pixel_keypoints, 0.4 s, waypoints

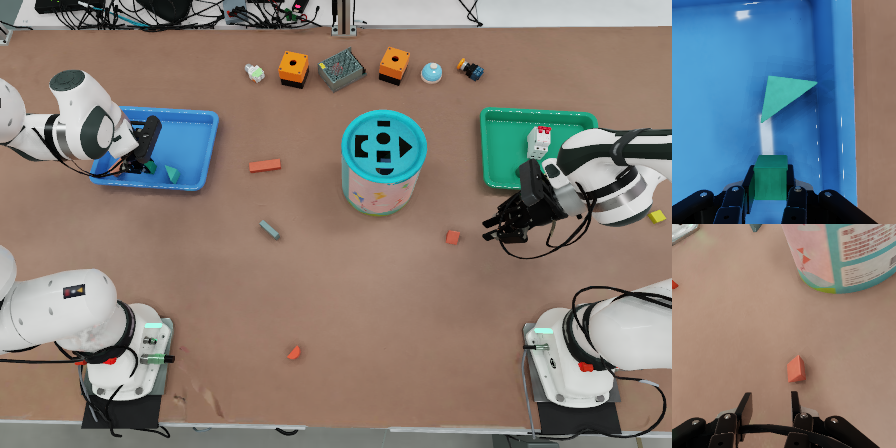R 371 15 976, -63 38 68, 24 -73 64, 38. L -537 -167 1141, 2 37 93, -17 92 -36, 29. Camera 1024, -2 -36 -93

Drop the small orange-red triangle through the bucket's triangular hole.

R690477531644521525644491529 L285368467306409475307399466
